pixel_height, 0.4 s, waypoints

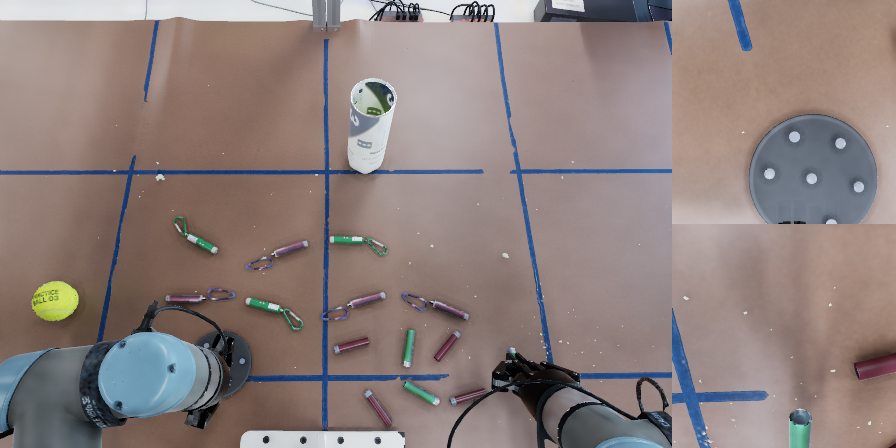R 300 749 41, 1 90 43, -100 0 2, 11. L -176 743 11, 0 100 0, 26 0 96, 8. Camera 795, 1 94 35, 100 -1 0

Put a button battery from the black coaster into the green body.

R459349050484547504489 L269361092500492500492
